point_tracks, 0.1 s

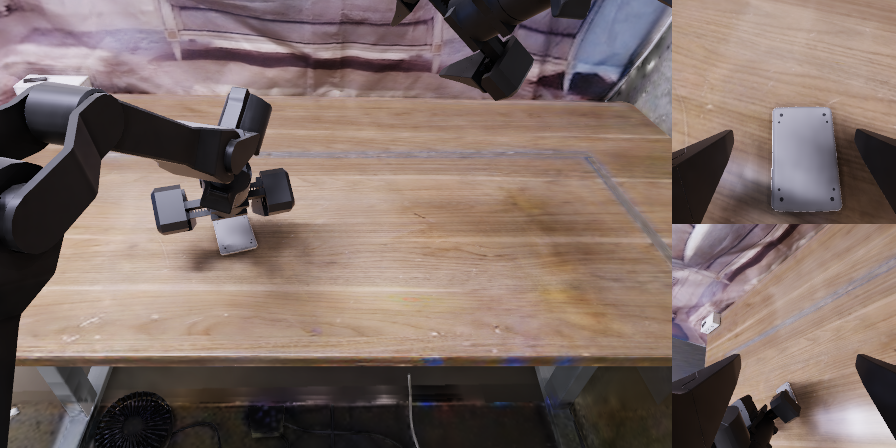R 105 -214 555, -42 1 91, 74 58 34, 82. L -171 -17 709, -24 21 95, 94 -19 28, 86. Camera 495, 3 -76 -65
0: (497.3, 1.7, 0.446)
1: (393.6, 14.5, 0.537)
2: (450.9, 75.4, 0.572)
10: (225.9, 191.2, 0.596)
11: (258.7, 206.9, 0.724)
12: (189.0, 219.7, 0.694)

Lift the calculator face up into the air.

0: (497.2, 1.7, 0.446)
1: (393.2, 14.1, 0.537)
2: (451.2, 75.8, 0.572)
10: (229.3, 194.6, 0.604)
11: (260.9, 209.5, 0.732)
12: (192.6, 222.1, 0.702)
